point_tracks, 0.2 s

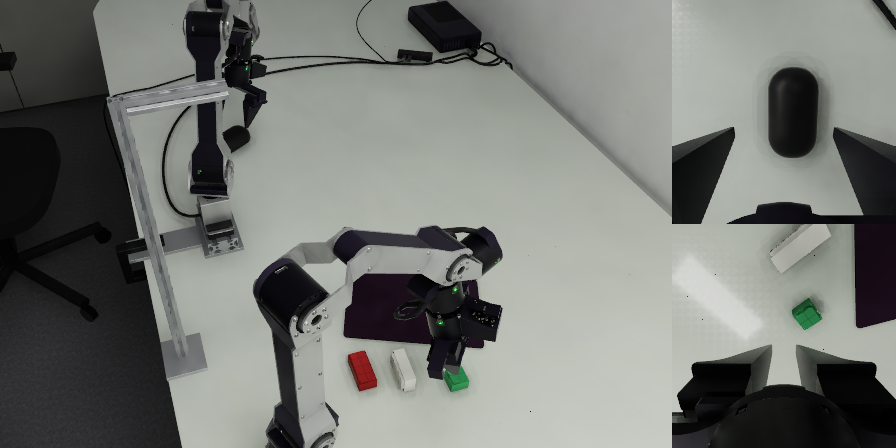R 185 213 1017, 23 74 63, 35 -67 66, 23. L -240 -251 1547, -15 84 52, -78 -42 46, 85. Camera 955, 0 -73 -68
0: (446.1, 311.1, 0.941)
1: (452.5, 374.0, 1.002)
2: (459.1, 351.4, 1.031)
10: (237.3, 67.7, 1.485)
11: (218.0, 109.3, 1.571)
12: (249.9, 125.0, 1.524)

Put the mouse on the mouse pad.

0: (446.9, 313.1, 0.936)
1: (452.8, 375.5, 0.999)
2: (459.6, 352.4, 1.027)
10: (235.4, 70.4, 1.491)
11: (215.6, 111.3, 1.578)
12: (247.7, 127.5, 1.530)
